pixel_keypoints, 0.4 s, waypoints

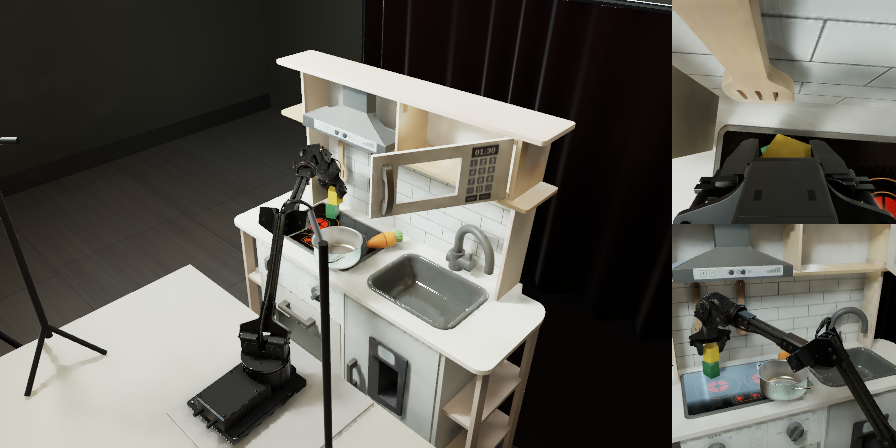R -3 -89 1524, 32 56 77, 75 34 -56, 38. Camera 870, -1 -85 -53

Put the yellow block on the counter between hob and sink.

R506424441523467435531481431
